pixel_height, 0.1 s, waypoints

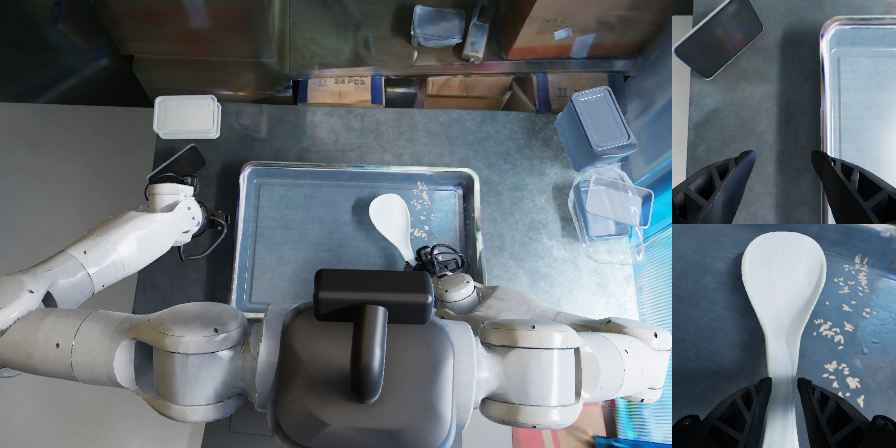R 197 1308 307, -23 82 53, 92 0 39, 23. L -276 1195 374, 1 97 26, 100 0 -3, 45. Camera 1361, 1 96 30, 100 -1 0

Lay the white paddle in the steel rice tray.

R408266027500500500477 L201222166500500500501
